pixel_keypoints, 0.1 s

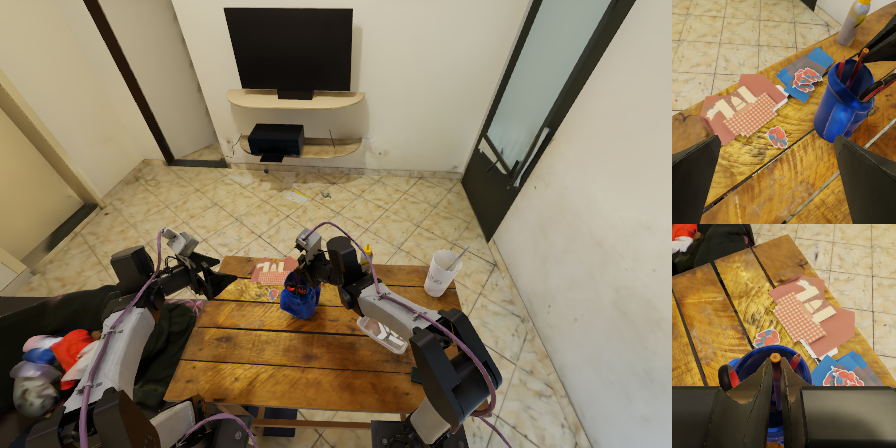R -110 130 768, -83 -14 54, 51 -60 61, 6. L -299 119 717, 67 -35 65, 74 39 -55, 86. Camera 832, 0 -71 -71

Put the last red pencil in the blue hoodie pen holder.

R497584519462572524466566517 L341601500400583497378552503
